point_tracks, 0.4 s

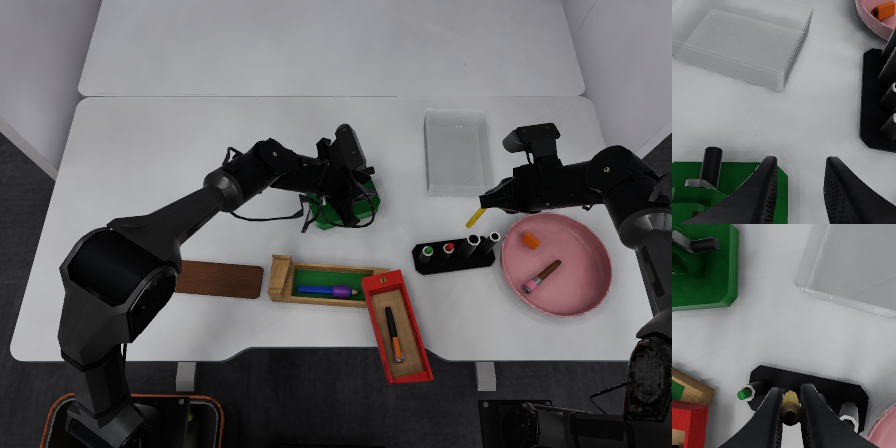R 261 -45 767, -37 5 93, 91 -18 38, 9. L 53 -66 822, 71 8 70, 29 87 -40, 25. Camera 876, 0 -41 -91
0: (553.9, 187.7, 0.655)
1: (488.0, 198.1, 0.761)
2: (501.9, 195.2, 0.772)
10: (315.5, 176.3, 0.738)
11: (370.2, 197.4, 0.813)
12: (362.1, 176.0, 0.830)

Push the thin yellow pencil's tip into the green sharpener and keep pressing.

0: (535.3, 182.8, 0.684)
1: (472.4, 194.0, 0.786)
2: (481.4, 195.2, 0.795)
10: (350.9, 198.1, 0.765)
11: (404.8, 214.6, 0.833)
12: (395.8, 193.1, 0.852)
